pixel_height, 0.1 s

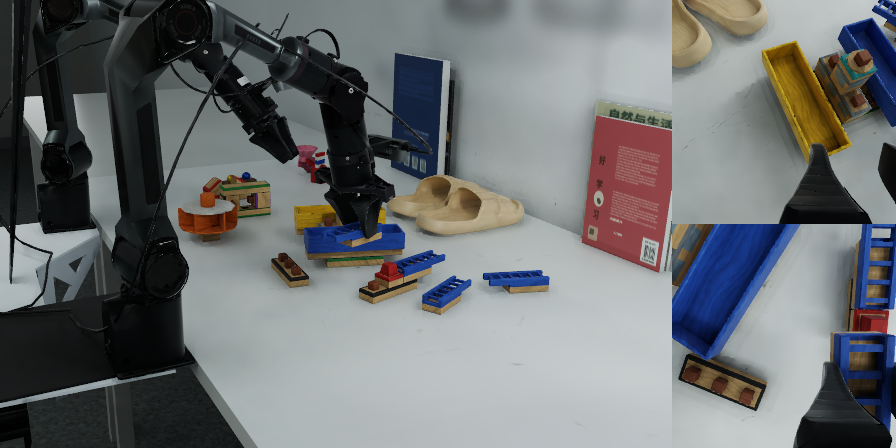R 42 346 1074, 18 97 19, 70 1 -71, 31. L -81 294 1332, 64 74 -19, -23 -5 -97, 38. Camera 451, 0 30 95, 100 -1 0

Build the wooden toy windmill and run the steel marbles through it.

R364241091499503499469 L288153157500500500499
